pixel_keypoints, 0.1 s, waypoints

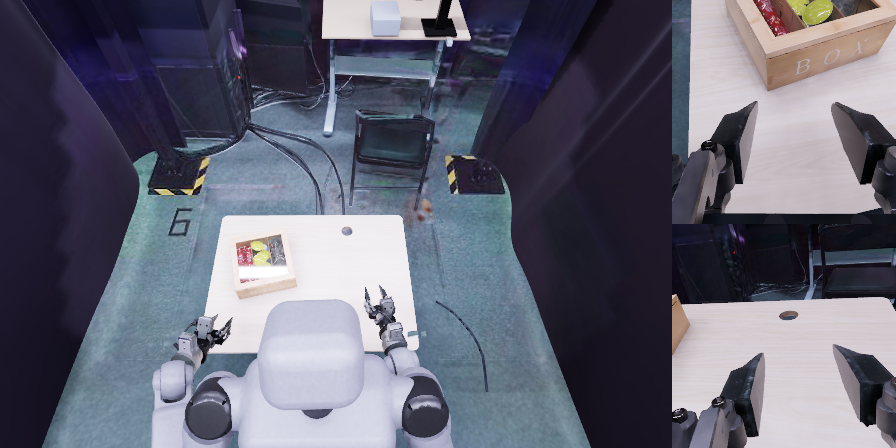R 129 226 1347, -21 -62 75, 98 -17 13, 48. L -373 313 1280, 17 -33 93, 98 15 -13, 50. Camera 1415, 1 -55 -84

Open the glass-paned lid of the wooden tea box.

R541636505526597506533594503 L373667510399637509382632508
